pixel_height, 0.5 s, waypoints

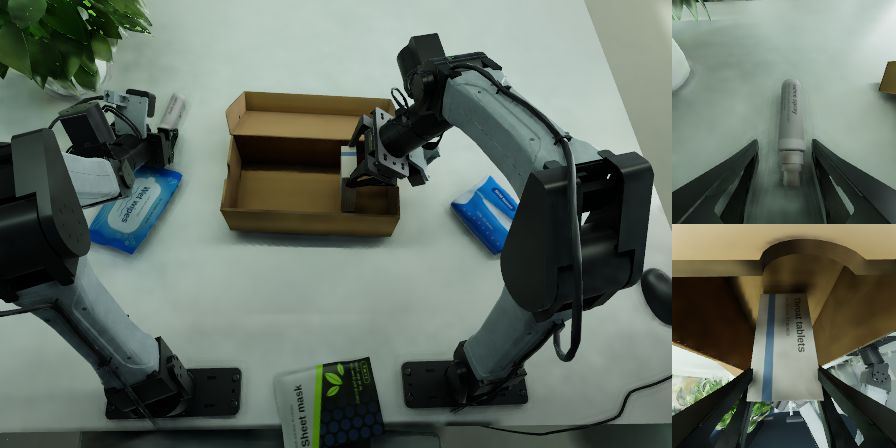R 59 583 343, -60 80 -5, 0 -6 -100, 60. L -314 680 468, 14 56 82, 99 -2 -16, 56. Camera 699, 5 92 38, 100 -5 0

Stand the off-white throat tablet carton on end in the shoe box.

R352166104504500501496 L162130014502501501499
